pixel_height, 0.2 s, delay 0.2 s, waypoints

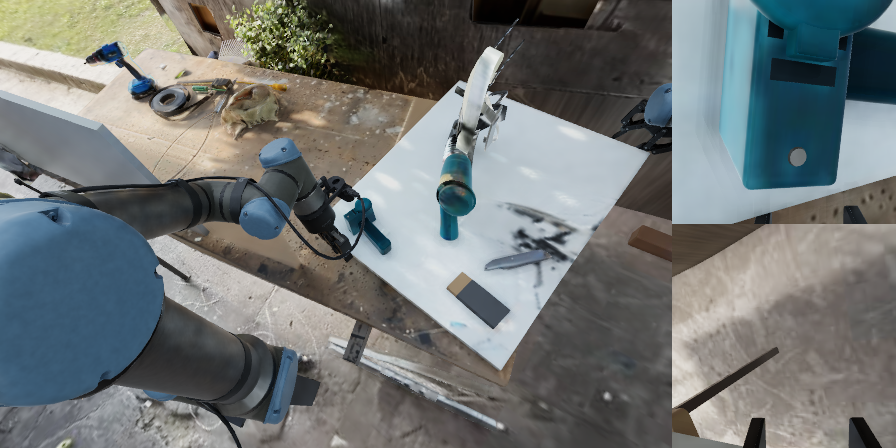R 614 754 598, -34 91 23, 58 40 -71, 50. L -118 735 342, 26 93 -26, 62 -37 -69, 42. Camera 759, -16 85 49, 98 18 0

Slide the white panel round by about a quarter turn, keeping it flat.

R633153010500507501501 L335246026501504500499
